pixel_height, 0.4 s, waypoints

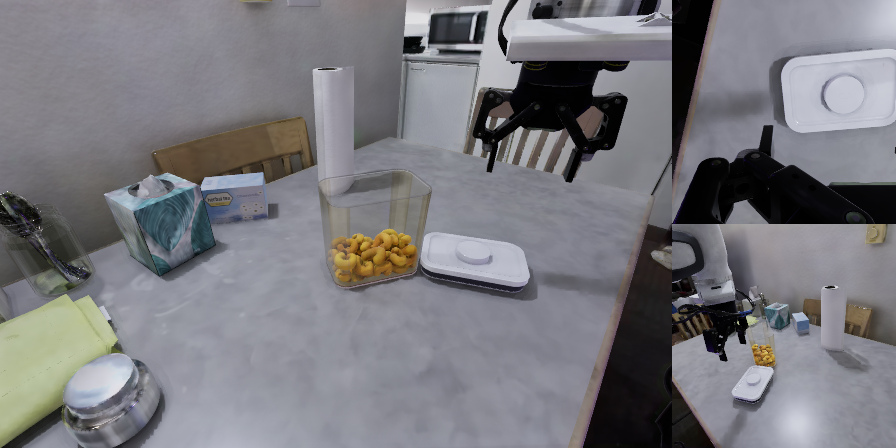R 247 176 401, -1 100 -1, -92 0 40, 87. Camera 357, -1 52 85, 100 3 0

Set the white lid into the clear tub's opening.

R489228086500538499500
